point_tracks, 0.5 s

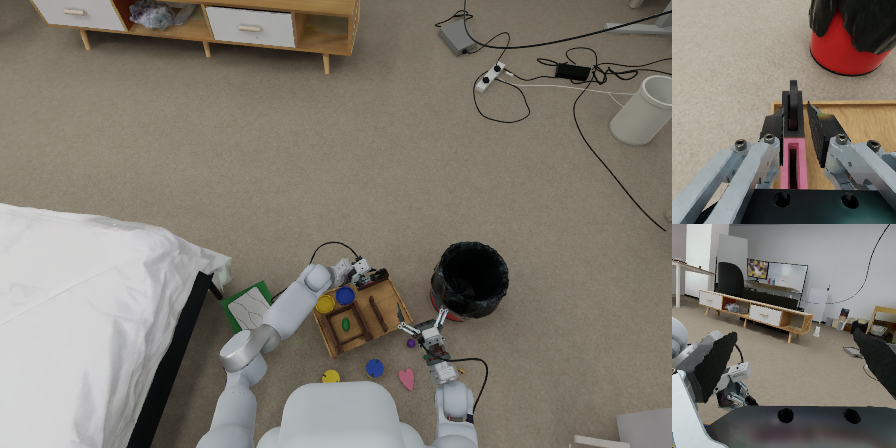R 224 206 1152, -31 -90 30, 94 -34 -3, 101. L 149 182 1486, 74 1 67, 39 81 -44, 22. Camera 1562, -1 -50 -87
0: (429.4, 336.3, 1.116)
1: (393.8, 302.2, 1.154)
2: (433.4, 288.4, 1.150)
10: (353.2, 275.4, 1.405)
11: (378.5, 277.8, 1.476)
12: (373.6, 268.1, 1.495)

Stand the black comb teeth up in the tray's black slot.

10: (355.4, 275.1, 1.416)
11: (380.4, 277.5, 1.487)
12: (375.5, 267.8, 1.506)
